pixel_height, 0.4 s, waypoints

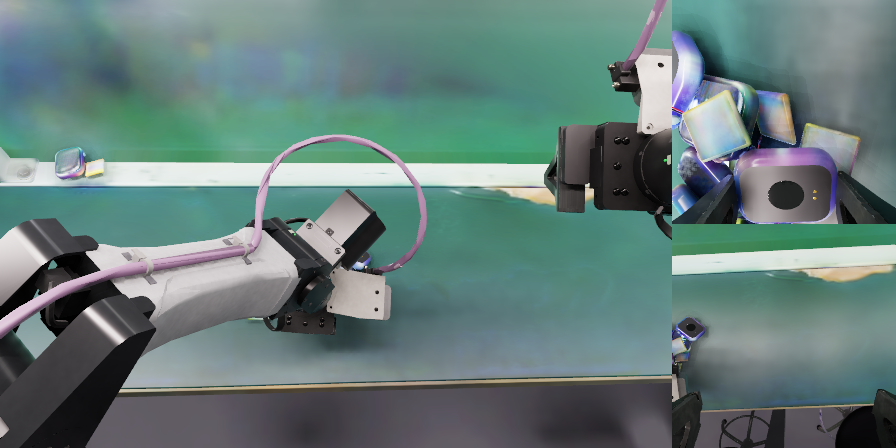R 268 400 286, -1 87 49, 100 1 1, 90. L 13 682 286, 10 95 31, -5 32 -95, 50. Camera 715, 5 86 50, 100 -6 0

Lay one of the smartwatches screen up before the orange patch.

R605180315 L314281087500500500490
